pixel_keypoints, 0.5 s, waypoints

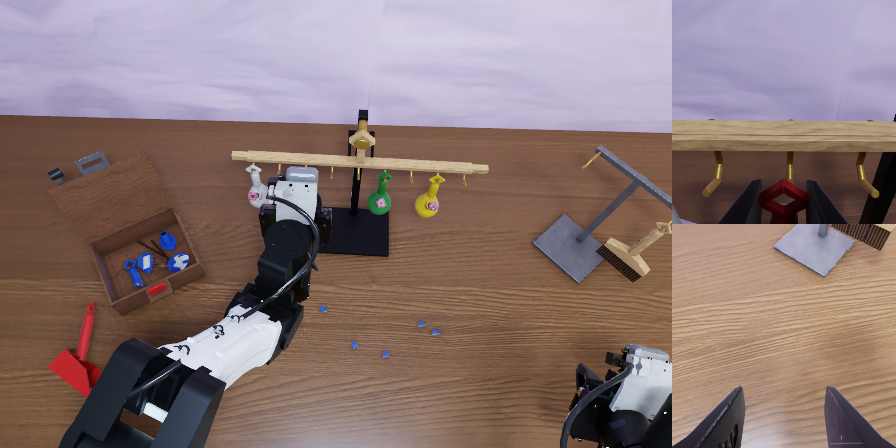R 347 203 654, 15 -38 91, 98 19 -8, 38. L -53 -66 755, 6 -82 57, 100 6 -1, 24. Camera 849, 2 -47 -88

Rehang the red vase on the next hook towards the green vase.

R794833500735720500782734500 L460540492480442494455440494
